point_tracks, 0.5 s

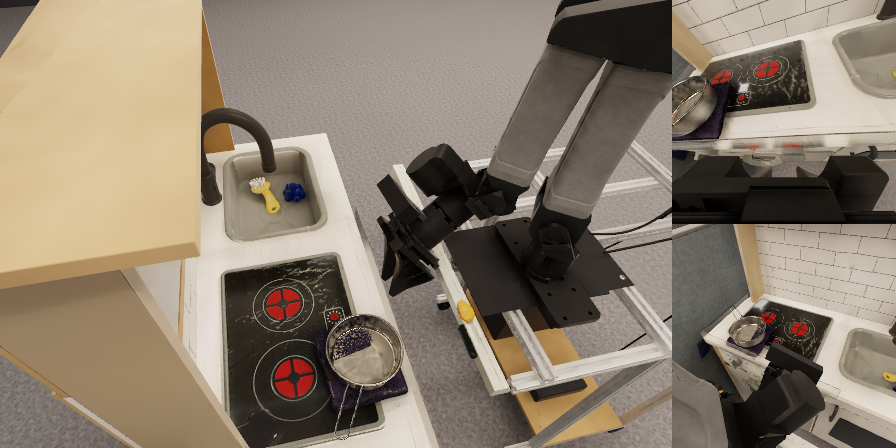R 95 100 696, -72 64 25, -22 -56 80, 37. Camera 612, 0 -66 -75
0: (447.9, 238.0, 0.666)
1: (397.8, 294.5, 0.673)
2: (386.7, 272.0, 0.719)

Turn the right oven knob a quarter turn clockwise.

0: (443.5, 238.7, 0.668)
1: (392.6, 294.2, 0.673)
2: (381.1, 271.3, 0.717)
